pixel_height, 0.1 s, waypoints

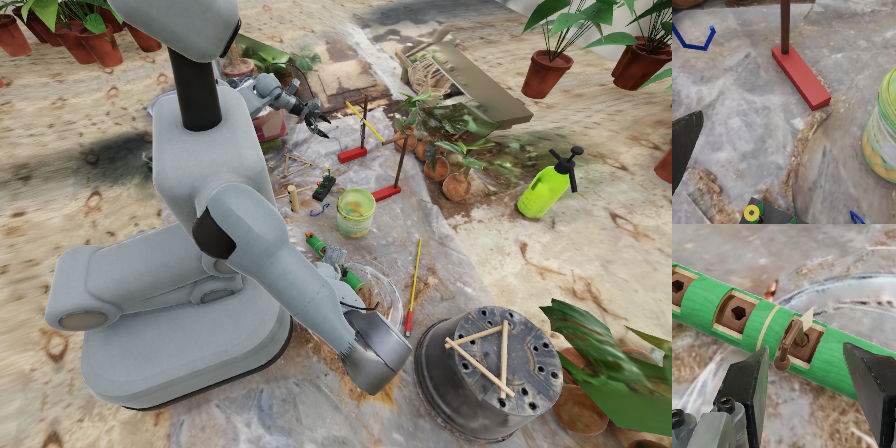R 19 1023 552, 22 80 56, 93 1 -38, 40. L -24 773 1067, 79 61 -5, -6 -1 -100, 101. Camera 1149, 0 80 60, 100 0 0

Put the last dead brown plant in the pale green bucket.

R342267120501499500501
